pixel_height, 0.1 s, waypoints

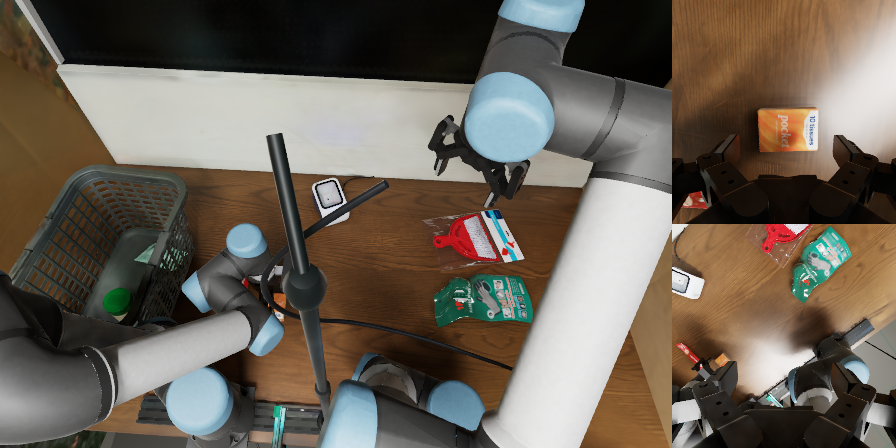R 210 505 412, 0 100 0, 72 0 -69, 85. L -153 1002 438, 8 100 0, -6 0 -100, 85. Camera 1081, 1 83 55, 100 -1 0

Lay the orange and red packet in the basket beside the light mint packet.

R464186577 L273298073500500500501
